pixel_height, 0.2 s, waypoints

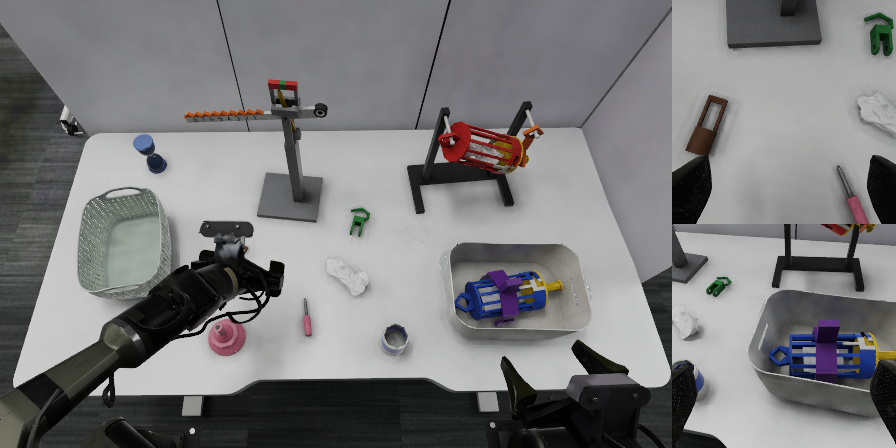R 281 622 116, -20 47 86, 98 2 22, 100. L -141 700 283, 19 83 52, 97 -9 -21, 88. Camera 857, 0 89 46, 100 0 0

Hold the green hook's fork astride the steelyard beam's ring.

L274256146500501501490
